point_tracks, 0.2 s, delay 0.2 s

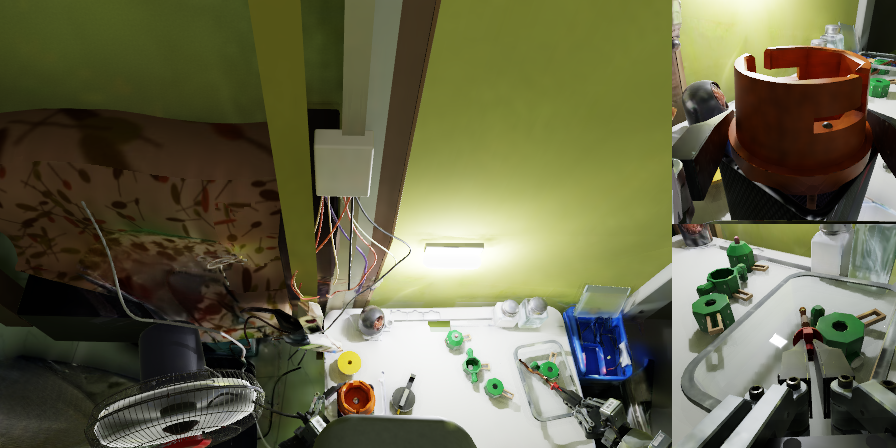R 501 373 1230, -58 -44 69, 78 -55 31, 6. L 47 369 1159, 75 -52 40, 65 66 -37, 82. Camera 1300, 0 -49 -87
0: (607.9, 426.7, 1.147)
1: (555.0, 393.5, 1.226)
2: (562.6, 386.1, 1.234)
10: (314.5, 436.6, 1.111)
11: (374.3, 417.1, 1.140)
12: (342.2, 379.8, 1.178)

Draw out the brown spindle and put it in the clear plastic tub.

0: (607.6, 427.3, 1.148)
1: (555.5, 393.4, 1.227)
2: (561.3, 387.7, 1.234)
10: (314.5, 436.6, 1.111)
11: (367.7, 409.5, 1.148)
12: (348.4, 387.1, 1.170)
